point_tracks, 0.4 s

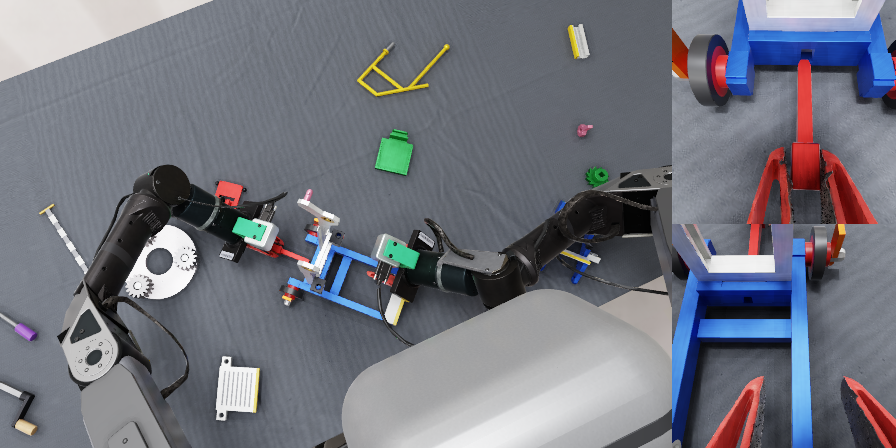R 78 66 876, -67 -8 74, 36 -91 22, 42. L -114 42 912, 66 42 63, -37 90 -22, 14. Camera 923, 0 -23 -97
0: (437.2, 273.0, 0.787)
1: (374.7, 278.9, 0.869)
2: (386.9, 245.7, 0.883)
10: (219.9, 219.1, 0.837)
11: (269.4, 256.0, 0.909)
12: (276.8, 238.9, 0.916)

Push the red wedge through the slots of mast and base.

0: (432.7, 271.9, 0.793)
1: (373.0, 273.3, 0.877)
2: (381.5, 250.2, 0.887)
10: (220.3, 219.2, 0.837)
11: (271.4, 252.6, 0.910)
12: (275.8, 242.4, 0.914)
